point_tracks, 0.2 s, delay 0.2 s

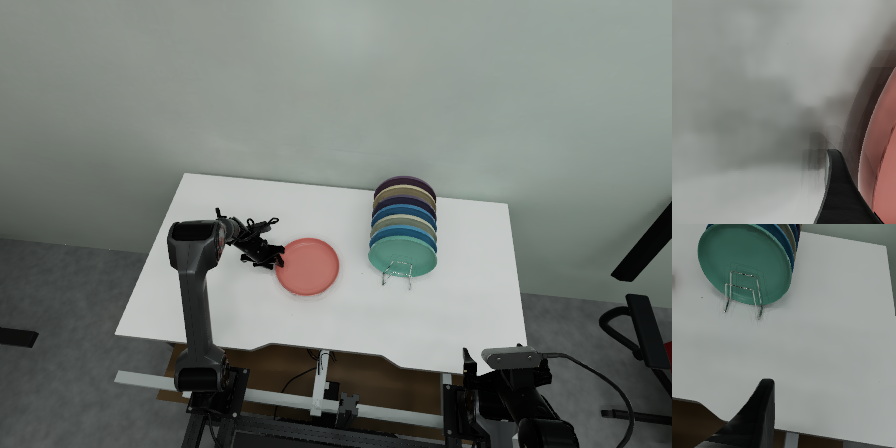R 311 255 743, 1 -32 95, 100 -9 -4, 100. L -186 123 1160, 44 50 75, 90 -22 -38, 31. Camera 1080, 2 -52 -85
0: (520.8, 399.2, 0.630)
1: (462.8, 355.3, 0.746)
2: (524.1, 350.8, 0.741)
10: (252.2, 246.2, 1.071)
11: (282.6, 262.5, 1.151)
12: (268.8, 265.4, 1.170)

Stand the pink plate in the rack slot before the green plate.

10: (254.1, 248.5, 1.077)
11: (282.0, 265.1, 1.160)
12: (272.6, 267.0, 1.174)
